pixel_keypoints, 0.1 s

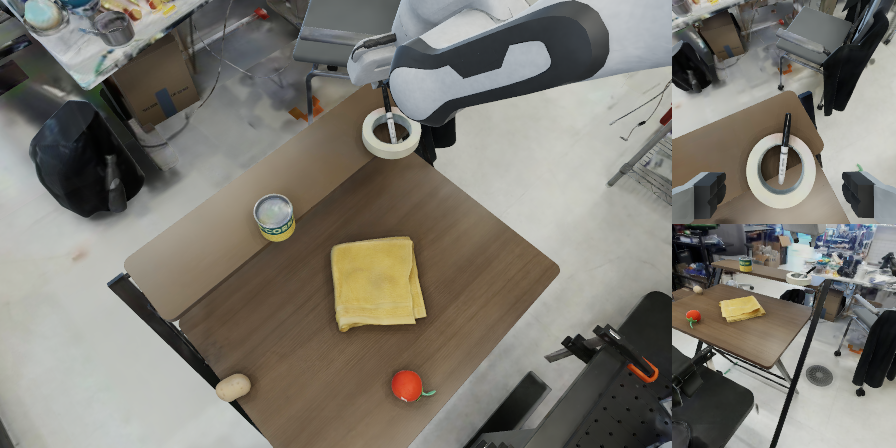R 112 -249 720, -9 17 98, 95 -28 14, 78. Camera 812, -1 -46 -89

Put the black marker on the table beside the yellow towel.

R571229586528292575580275571
